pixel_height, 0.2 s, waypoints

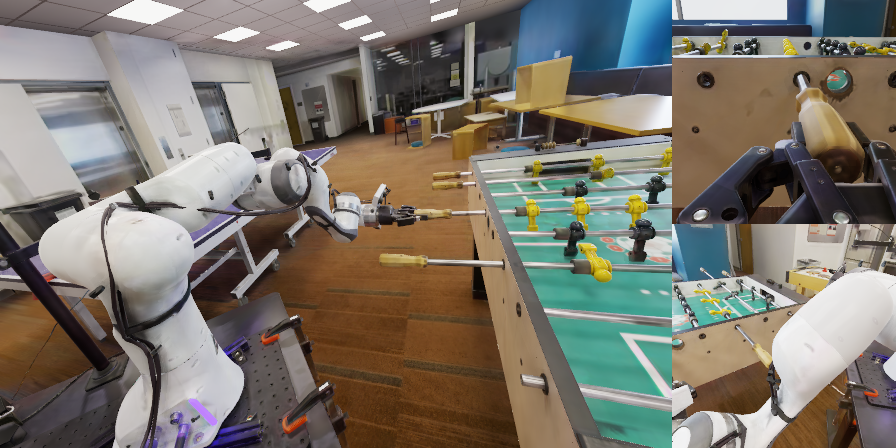R 247 416 876, 94 2 -34, -34 2 -94, 37. Camera 490, -8 41 91, 98 19 0

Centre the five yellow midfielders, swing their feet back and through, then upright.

R426215073440499518463
